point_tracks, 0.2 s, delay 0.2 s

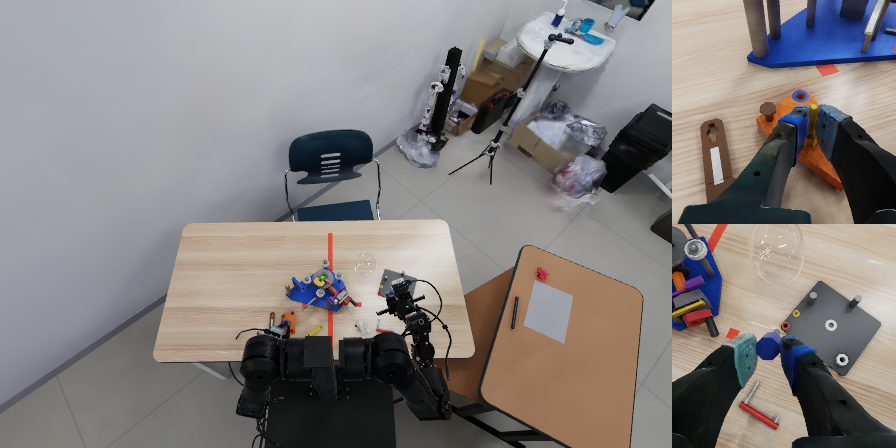R 189 237 1207, -26 -28 93, 94 -29 18, 14. L -181 370 1324, 34 -65 68, 94 30 -19, 6. Camera 1359, -1 -53 -85
0: (406.5, 310.7, 1.096)
1: (386.5, 294.7, 1.204)
2: (395.4, 291.5, 1.210)
10: (273.3, 350.6, 1.243)
11: (291.2, 323.4, 1.322)
12: (285.0, 321.0, 1.327)

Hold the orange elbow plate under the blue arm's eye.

0: (397.1, 303.8, 1.099)
1: (376.3, 292.1, 1.206)
2: (381.0, 289.0, 1.211)
10: (274.5, 348.0, 1.198)
11: (290.9, 319.5, 1.281)
12: (285.8, 317.8, 1.284)
